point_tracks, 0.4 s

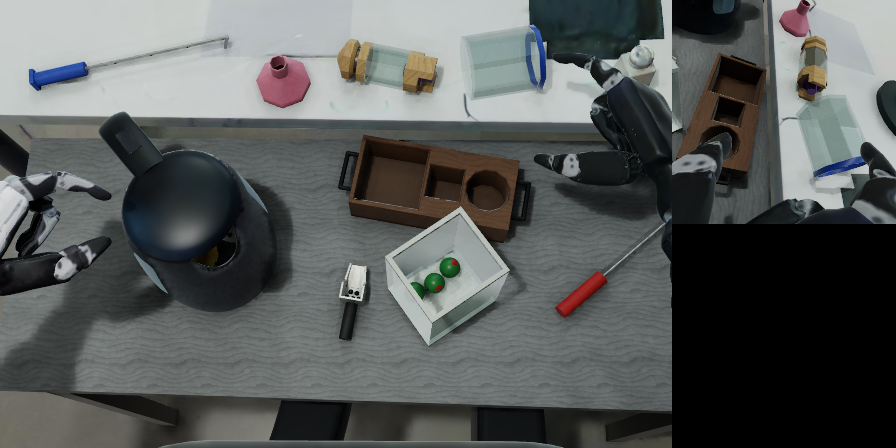R 213 -107 815, -71 -12 69, 8 -99 -9, 89, tips -1 81 171, -6 185 176, -10 98 117, -31 99 119, -48 100 120. L -212 -5 742, 92 -3 39, 4 -98 -17, 32, tips -8 108 159, -6 166 167, 8 110 110, 33 113 109, 41 115 111. Camera 849, -8 -31 -95
0: (671.1, 120.6, 0.732)
1: (544.8, 170.8, 0.820)
2: (556.6, 60.4, 0.810)
3: (-0.001, 0.081, 0.171)
4: (-0.006, 0.185, 0.176)
5: (-0.010, 0.098, 0.117)
6: (-0.031, 0.099, 0.119)
7: (-0.048, 0.100, 0.120)
10: (-44.7, 222.1, 0.696)
11: (101.3, 189.8, 0.737)
12: (101.8, 246.4, 0.746)
13: (-0.008, 0.108, 0.159)
14: (-0.006, 0.166, 0.167)
15: (0.008, 0.110, 0.110)
16: (0.033, 0.113, 0.109)
17: (0.041, 0.115, 0.111)

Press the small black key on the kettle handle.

0: (636.3, 33.3, 0.740)
1: (539.0, 118.8, 0.835)
2: (530.6, 13.7, 0.842)
10: (-40.0, 155.3, 0.678)
11: (106.7, 163.3, 0.745)
12: (91.4, 214.9, 0.749)
